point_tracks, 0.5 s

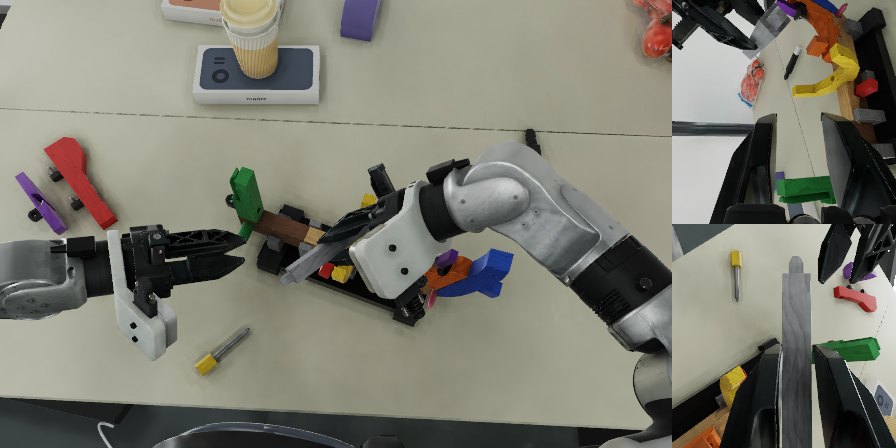R -3 23 530, -79 31 53, -49 -84 -24, 15. L -98 31 542, 92 -10 38, -22 68 70, 24. Camera 683, 0 -41 -91
0: (447.4, 207.6, 0.467)
1: (341.6, 264.2, 0.534)
2: (323.5, 233.5, 0.526)
10: (99.1, 272.6, 0.497)
11: (232.2, 270.5, 0.558)
12: (236.3, 241.4, 0.527)

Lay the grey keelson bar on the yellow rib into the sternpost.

0: (447.4, 207.6, 0.467)
1: (338.5, 258.9, 0.533)
2: (326.8, 239.1, 0.528)
10: (109.0, 299.1, 0.513)
11: (234.4, 273.5, 0.577)
12: (228.2, 236.8, 0.555)
